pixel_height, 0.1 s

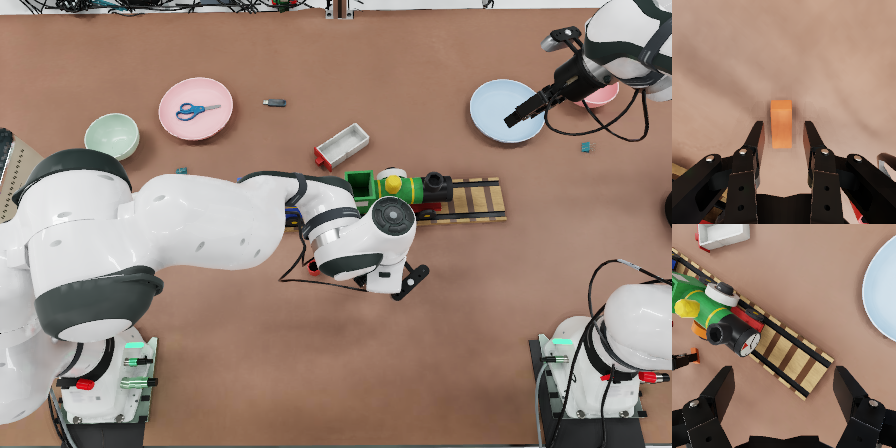R 373 792 541, -45 89 -1, 76 39 53, 83. L 86 1006 267, 0 100 0, -76 0 -65, 39. Camera 1035, -1 93 36, 100 1 0

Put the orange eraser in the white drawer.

R519119242500500500501 L377274017500499500500
